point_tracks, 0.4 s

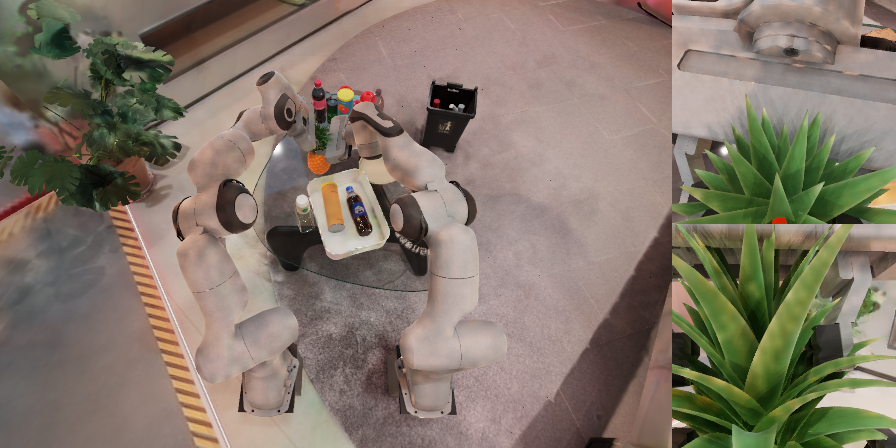R -57 -301 1306, -93 7 36, 12 -87 49, 77. L -69 -315 1264, 49 40 77, 6 87 -49, 45. Camera 1251, 0 -49 -87
0: (351.5, 136.8, 1.263)
1: (318.6, 152.1, 1.283)
2: (322.5, 132.1, 1.330)
10: (297.0, 113.7, 1.171)
11: (316.8, 142.3, 1.248)
12: (316.2, 128.7, 1.280)

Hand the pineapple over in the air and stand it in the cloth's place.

0: (351.5, 136.8, 1.263)
1: (318.6, 152.1, 1.282)
2: (322.5, 132.0, 1.330)
10: (296.8, 112.4, 1.171)
11: (316.9, 140.1, 1.250)
12: (316.3, 127.9, 1.278)
